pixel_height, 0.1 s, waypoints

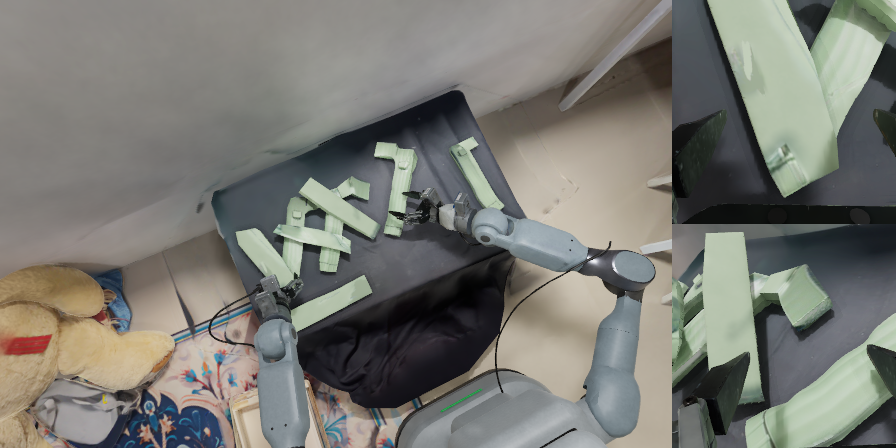R 189 1405 337, -79 51 34, 55 33 77, 84. L -168 1409 103, -8 83 56, 92 -15 35, 98. Camera 1496, 0 98 19, 100 0 0

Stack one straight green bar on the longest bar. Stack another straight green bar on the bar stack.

R391205090500497502501 L278276089500490499501
